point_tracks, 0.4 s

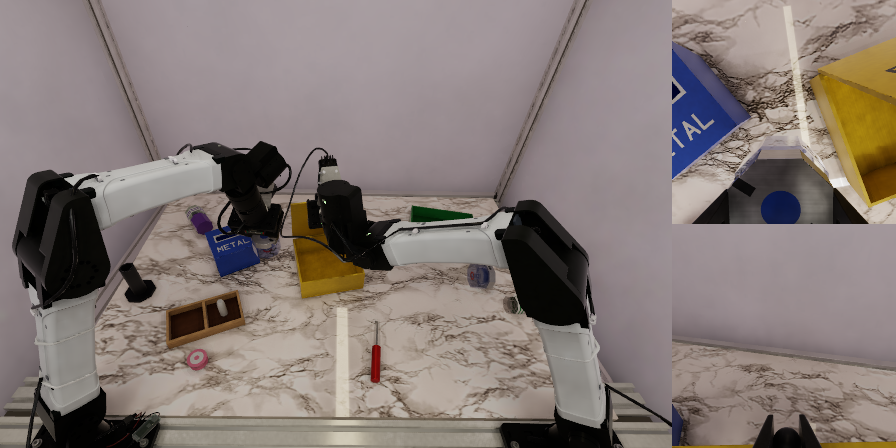R -25 -67 718, -21 -52 83, 98 -12 17, 16. L -168 24 736, 4 50 87, 99 10 -11, 58. Camera 643, 2 -76 -65
0: (335.9, 221.3, 0.619)
1: (317.2, 195.4, 0.715)
2: (332.5, 193.7, 0.721)
10: (250.0, 206.4, 0.633)
11: (280.5, 236.1, 0.732)
12: (248.4, 232.8, 0.740)

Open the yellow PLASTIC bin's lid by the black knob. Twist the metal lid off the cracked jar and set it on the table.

0: (329.3, 198.0, 0.668)
1: (315.4, 174.8, 0.764)
2: (323.5, 173.9, 0.767)
10: (251.0, 208.5, 0.638)
11: (272.0, 237.3, 0.739)
12: (257.1, 235.7, 0.743)
